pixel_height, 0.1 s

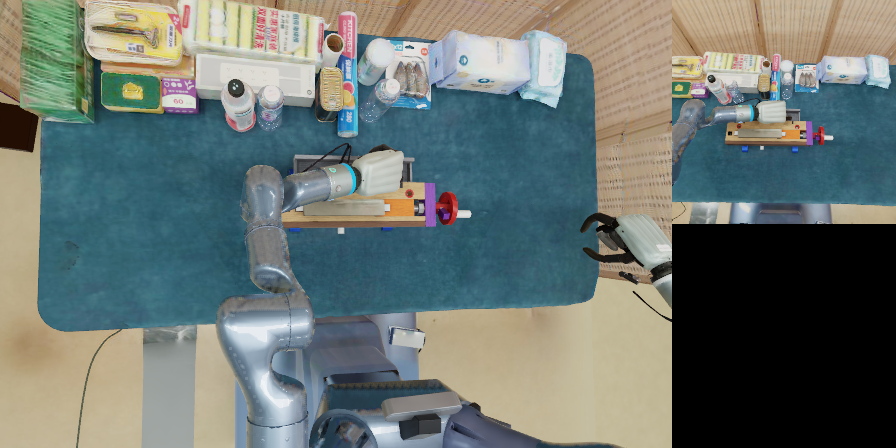R 673 708 0, -57 82 -8, -11 1 99, 31, tips -18 96 117, -36 120 140, -40 78 98, -55 78 85, -68 79 71. L 231 800 147, 3 97 24, 100 -3 -1, 94, tips -2 74 140, 11 153 148, 17 79 86, 33 80 75, 51 81 71. Camera 948, 20 98 4, 98 -20 0

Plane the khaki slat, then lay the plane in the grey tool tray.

R585240241500500500505t500500499i500499500 L370171157499500500508i500499500l500500500
